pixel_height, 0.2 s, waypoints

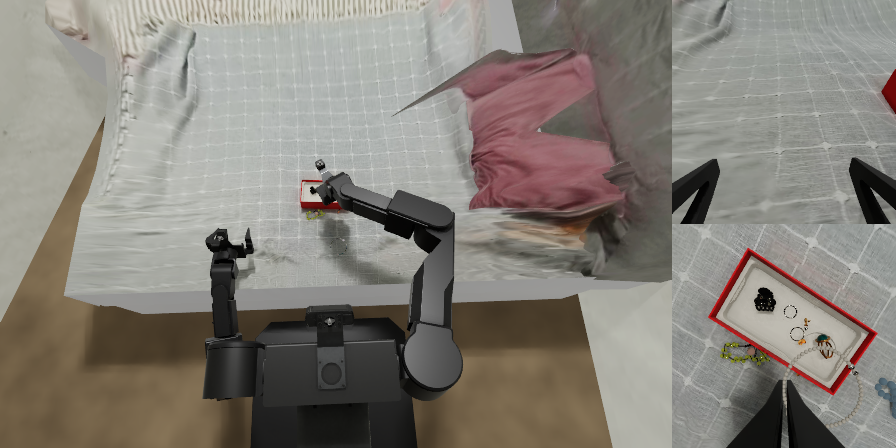R -11 1106 567, -17 94 29, 86 -1 52, 3. L -337 1135 437, -2 34 94, 100 0 2, 99. Camera 1235, 1 93 38, 100 -1 0

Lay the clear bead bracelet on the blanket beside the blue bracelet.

R340189128500507501497 L234231100500500500500
